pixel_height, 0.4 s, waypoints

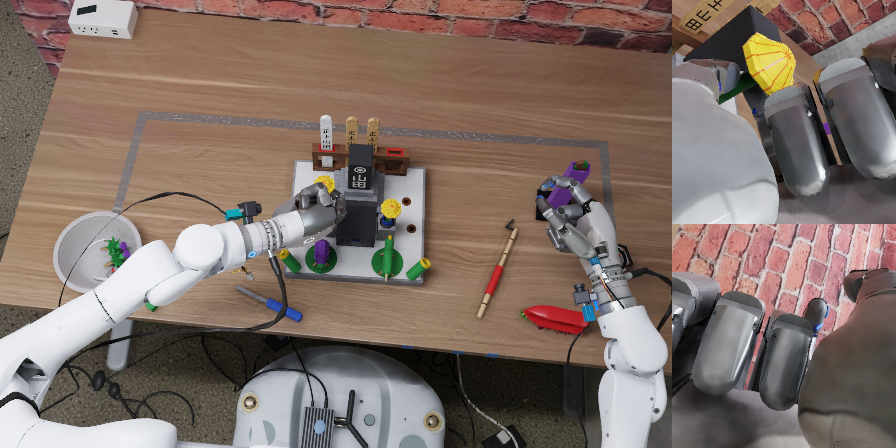R 335 1034 484, -86 -24 46, -37 -34 -87, 21, tips -23 -148 238, -20 -175 237, -2 -142 143, 18 -144 136, 36 -150 126. L -20 1139 540, 22 25 95, 98 -5 -21, 7, tips -40 155 226, -40 168 226, -14 143 136, 7 145 130, 26 151 122. Camera 1352, 0 92 38, 100 0 0

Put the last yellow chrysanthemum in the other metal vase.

R543194318500500500502t500499500i500501500m500500500r500500500 L326194200500500500493t500500500m500500500l500500500
